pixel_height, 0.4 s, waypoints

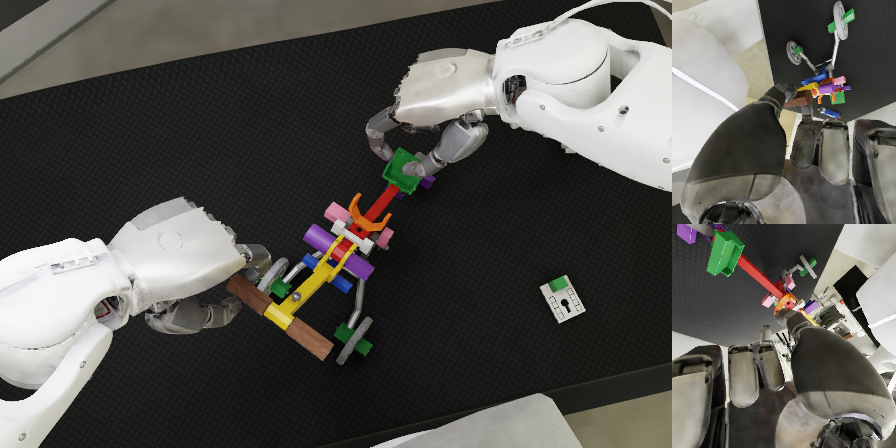R 74 731 272, -30 90 -32, 80 5 -60, 17, tips -41 -84 194, -38 -108 194, -20 -77 100, 0 -78 94, 18 -84 82. L -95 662 105, 27 96 -8, 50 -7 87, 16, tips -41 84 191, -41 109 192, -22 77 101, -3 78 96, 16 84 85. Camera 940, 0 97 26, 100 0 0

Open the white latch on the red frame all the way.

R372206197484495506502t500500500i500500500r500500500l500500500 L244291277500501499484t500500500r500500500
